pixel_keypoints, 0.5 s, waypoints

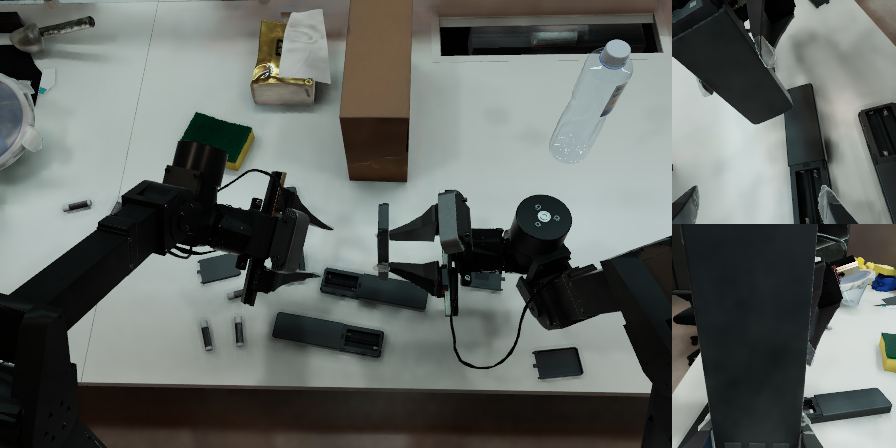R 66 34 800, -100 0 8, 4 -89 45, 38. L -24 34 816, 88 24 41, -24 97 -4, 56. Camera 864, -6 -43 -90

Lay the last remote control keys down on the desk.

R648541499552566503552516497 L404529522499575429501486471
